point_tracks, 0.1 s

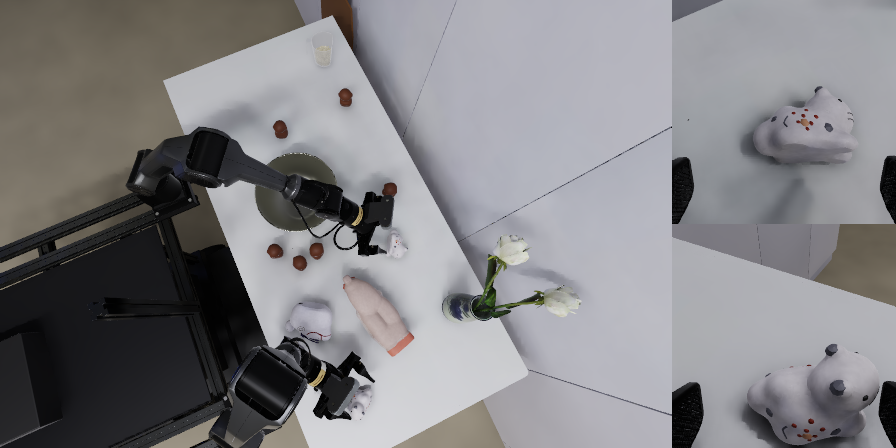R 53 413 840, 71 59 39, -58 80 -16, 93. L 122 20 904, 64 30 71, -14 95 -28, 98. Camera 953, 0 -23 -97
0: (321.8, 375.5, 0.793)
1: (371.3, 376.0, 0.849)
2: (344.6, 417.7, 0.831)
10: (355.5, 217.1, 0.819)
11: (381.1, 254.2, 0.888)
12: (385.7, 210.3, 0.921)

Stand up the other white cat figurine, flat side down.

0: (318.5, 376.6, 0.782)
1: (369.1, 377.4, 0.837)
2: (342.2, 420.7, 0.815)
10: (356.4, 220.5, 0.820)
11: (381.5, 257.8, 0.889)
12: (386.5, 213.3, 0.922)
